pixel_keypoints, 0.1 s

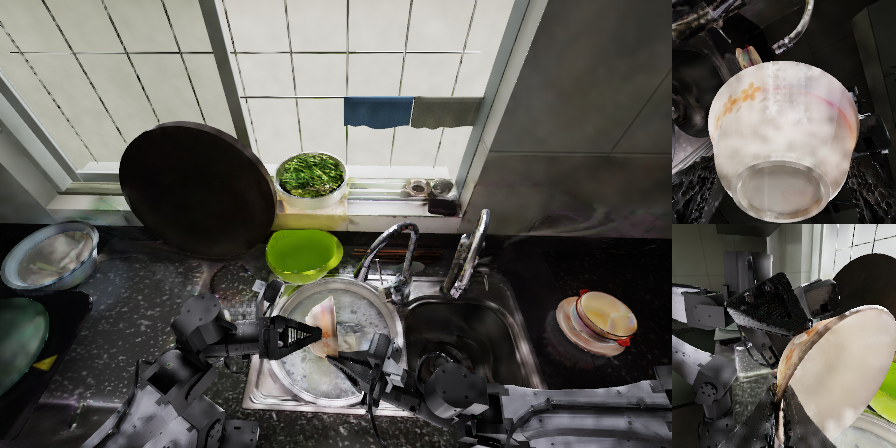R -3 223 543, -92 -31 23, 39 -67 64, 6. L -39 193 577, 99 -4 9, 8 -29 -95, 91. Camera 832, -2 -67 -74

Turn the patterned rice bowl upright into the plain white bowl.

R568749494495712496500695489 L407669487477665510478660454
